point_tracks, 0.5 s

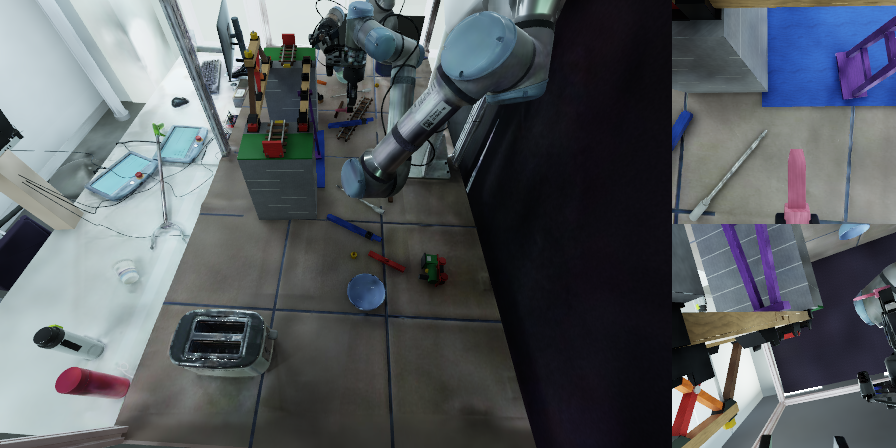R -74 -748 1191, -25 78 -57, 93 4 -36, 44. L 52 -439 1088, -6 59 81, -2 -81 59, 17. Camera 1019, 1 -57 -82
0: (326.0, 31.8, 1.259)
1: (311.1, 44.7, 1.202)
2: (325.2, 41.8, 1.179)
10: (353.3, 75.9, 0.991)
11: (349.6, 105.0, 1.098)
12: (350.1, 110.5, 1.077)

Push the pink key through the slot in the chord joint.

0: (326.0, 31.8, 1.260)
1: (311.1, 44.8, 1.202)
2: (325.2, 41.9, 1.179)
10: (327.1, 56.9, 1.062)
11: (325.6, 86.7, 1.166)
12: (325.6, 89.4, 1.154)
